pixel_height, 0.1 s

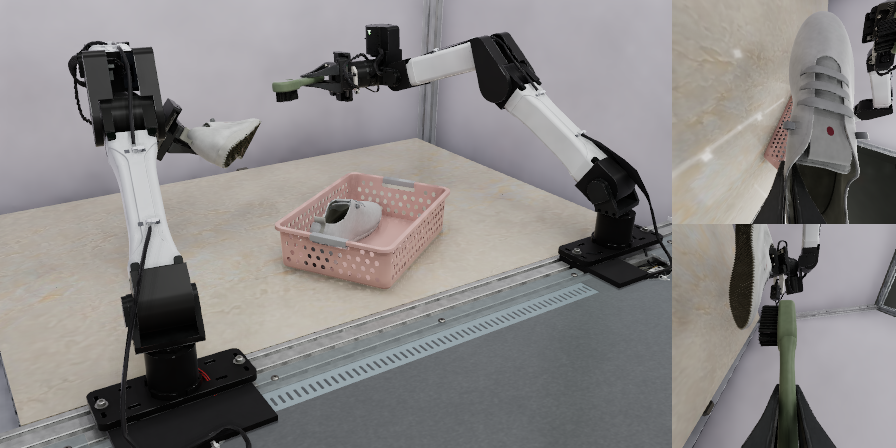R -61 317 1470, -92 2 -39, -6 -99 8, 14. L -244 386 1211, 76 57 32, 53 -82 20, 6. Camera 555, 0 40 92, 100 0 0

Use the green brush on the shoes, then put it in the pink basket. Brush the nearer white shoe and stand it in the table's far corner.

R309065272507498511486 L172162148495488529494
